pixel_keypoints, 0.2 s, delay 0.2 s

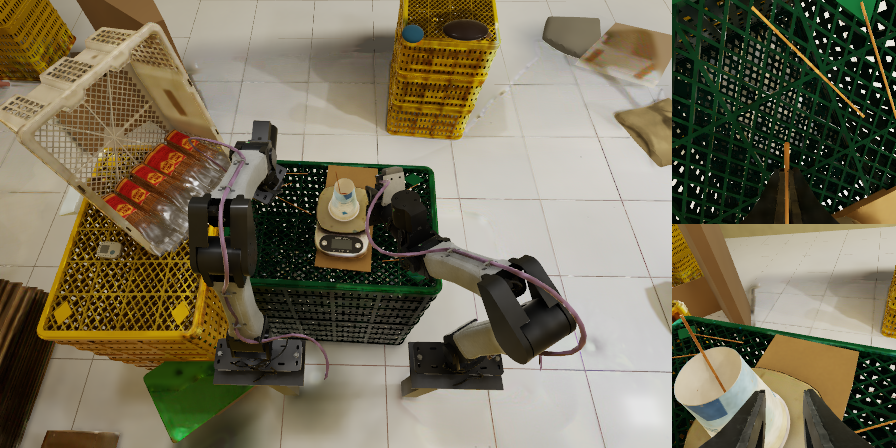R 90 -84 935, -37 -62 70, 93 -22 30, 19. L -176 -85 1020, -6 22 97, 46 -86 23, 2. Camera 958, -1 -46 -89

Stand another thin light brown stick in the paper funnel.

R566471504542439525559443525 L431431433437428441433433446
